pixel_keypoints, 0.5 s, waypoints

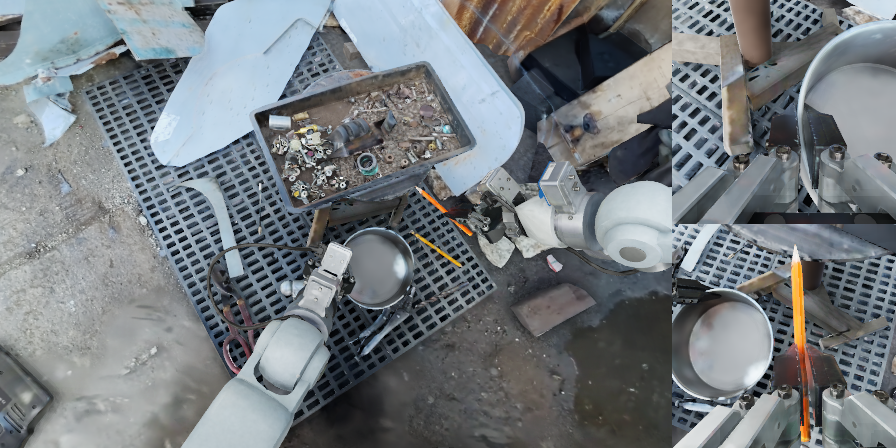R 193 -18 787, -57 -6 82, 58 -73 35, 6. L 13 45 889, 25 -46 85, 92 39 -6, 5. Camera 1006, 13 -34 -93

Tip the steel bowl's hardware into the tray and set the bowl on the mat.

R640518598585517588590505585 L492563586510529584501525585
